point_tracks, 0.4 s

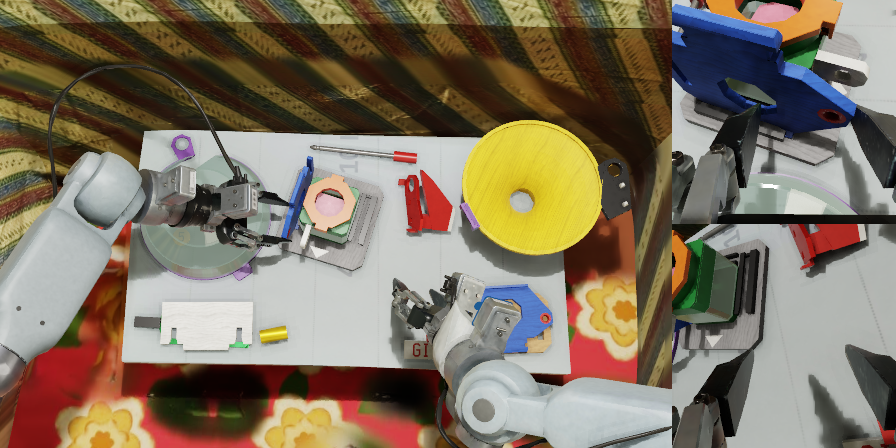R 115 94 1251, -25 -37 89, 89 28 36, 62. L -77 -2 1302, 77 14 62, 4 96 -27, 56. Camera 1316, 0 -27 -96
0: (444.0, 327.5, 1.144)
1: (390.2, 280.9, 1.236)
2: (438.1, 294.9, 1.266)
10: (218.3, 210.4, 1.228)
11: (286.2, 246.7, 1.292)
12: (285.1, 198.8, 1.313)

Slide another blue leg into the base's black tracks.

0: (444.2, 327.5, 1.144)
1: (390.5, 280.9, 1.236)
2: (438.2, 294.9, 1.266)
10: (205.1, 219.2, 1.214)
11: (274.2, 255.4, 1.279)
12: (273.2, 206.7, 1.300)
